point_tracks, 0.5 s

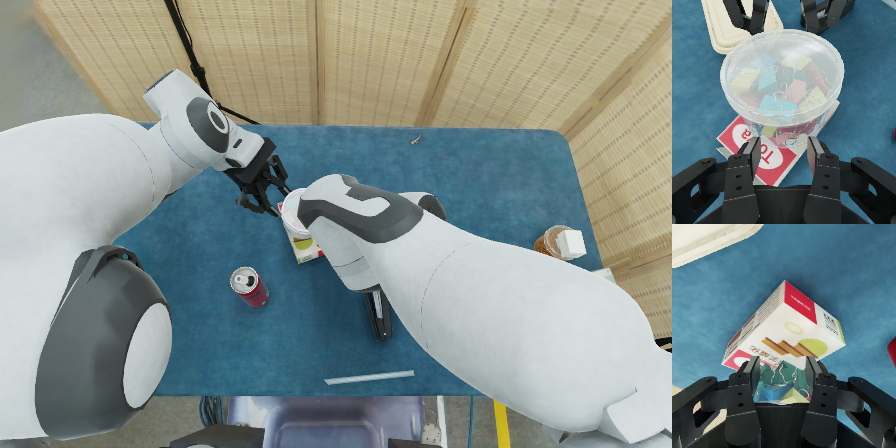R -20 11 793, -48 6 87, -50 80 -33, 41. L -125 -49 800, 50 56 67, -48 82 -32, 41. Camera 840, 2 -40 -92
0: (355.6, 226.0, 0.688)
1: (333.9, 217.9, 0.803)
2: (319.9, 240.2, 0.783)
10: (244.5, 166.5, 0.721)
11: (272.8, 213.0, 0.790)
12: (287.3, 191.3, 0.810)

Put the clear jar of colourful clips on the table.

0: (335.0, 220.5, 0.642)
1: (310.8, 214.9, 0.754)
2: (297.4, 239.5, 0.731)
10: (229.3, 175.6, 0.671)
11: (262.0, 224.5, 0.739)
12: (276.4, 200.7, 0.762)
